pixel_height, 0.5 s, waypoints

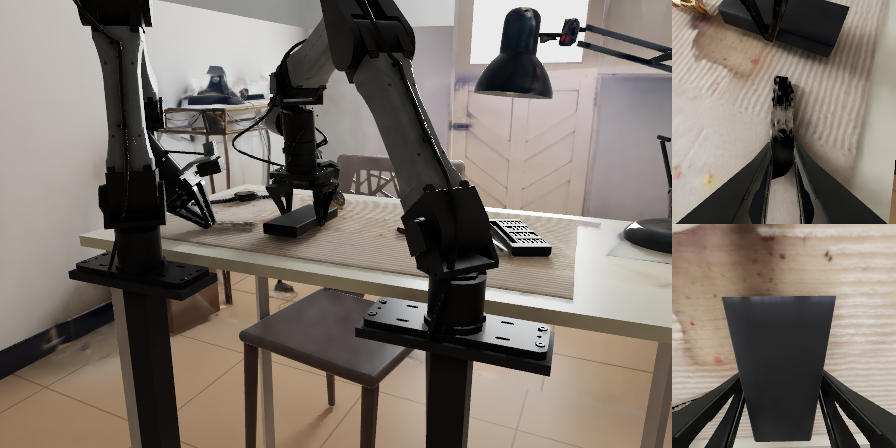R -60 252 955, 3 100 6, 90 0 -44, 71. L -242 258 957, 62 78 -1, -3 1 -100, 25. Camera 279, 0 27 96, 100 0 0

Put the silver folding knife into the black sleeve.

R311189082499515507459 L211190082500499499475
